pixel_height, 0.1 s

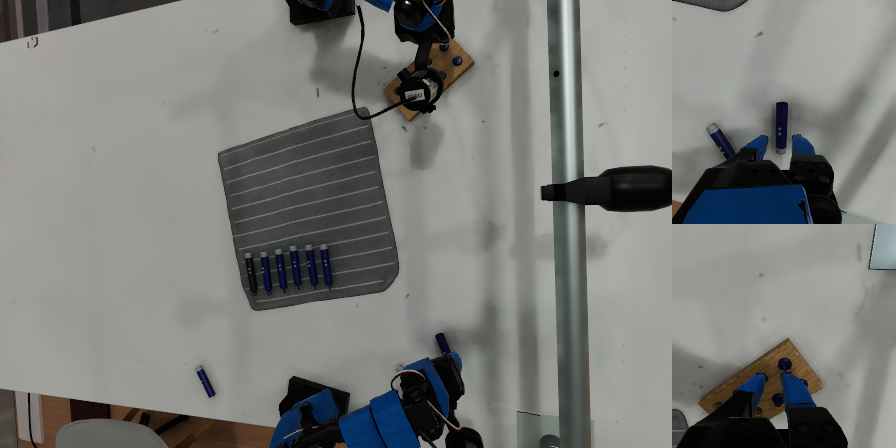R -78 616 203, -1 100 0, 100 1 7, 14. L -66 619 -226, -1 100 -1, 91 1 42, 23. Camera 665, -34 94 -7, 94 34 0

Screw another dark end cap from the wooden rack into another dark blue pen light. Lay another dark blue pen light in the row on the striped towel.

R443038047500500501501 L446361040500501499501
